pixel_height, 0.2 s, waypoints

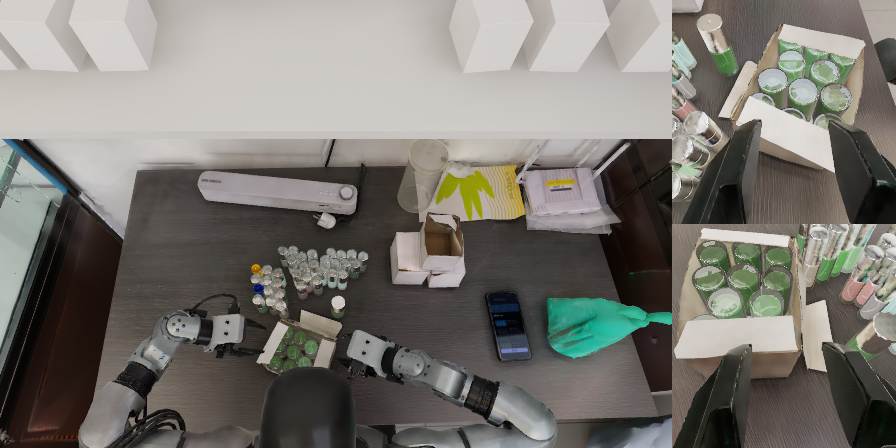R 24 900 139, -76 58 29, 35 -1 94, 38. L -144 891 153, 82 57 -4, -4 0 -100, 38. Camera 1038, 1 91 42, 100 -1 0

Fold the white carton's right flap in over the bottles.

R353351160500499503522 L246338163500499499522
